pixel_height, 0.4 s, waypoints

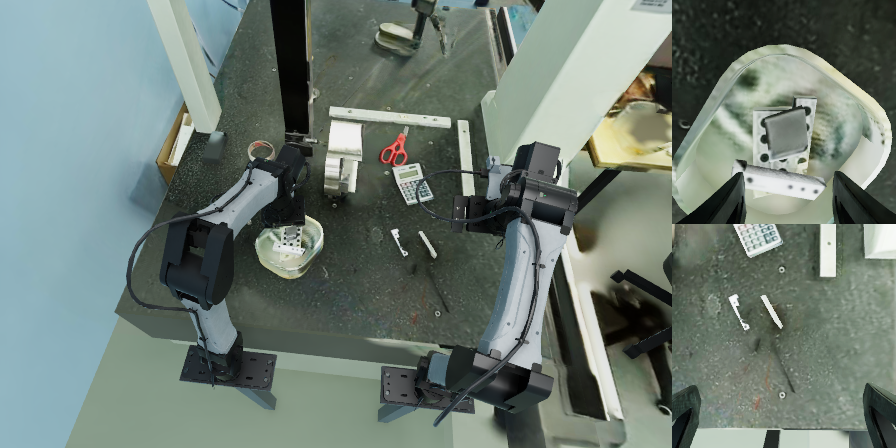R 302 627 397, 2 89 46, 100 2 -9, 98. L -103 826 504, 5 99 14, 100 -6 7, 52. Camera 932, 2 85 52, 100 -2 0

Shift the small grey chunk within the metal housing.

L290224096496499502499
